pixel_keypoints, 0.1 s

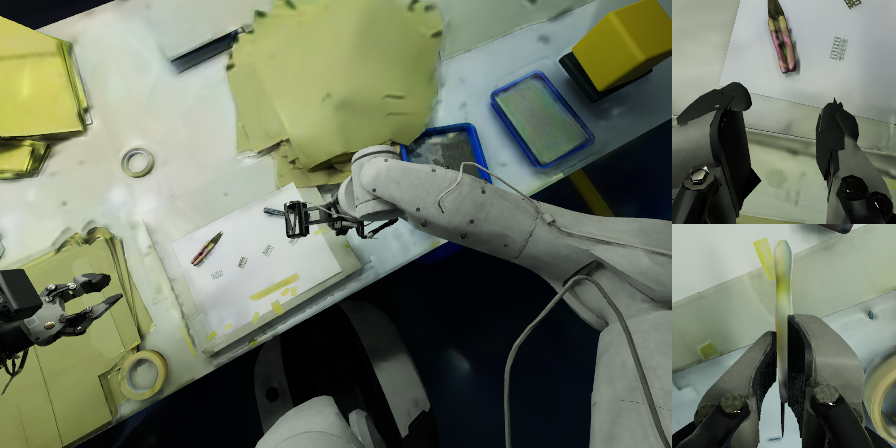R -13 -8 628, -33 21 92, -13 -98 18, 5. L -428 124 505, 62 -41 67, 65 75 -14, 31. Camera 713, 0 -18 -98

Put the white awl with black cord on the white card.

R478481495464505497464494495 L187662500284615499268580501
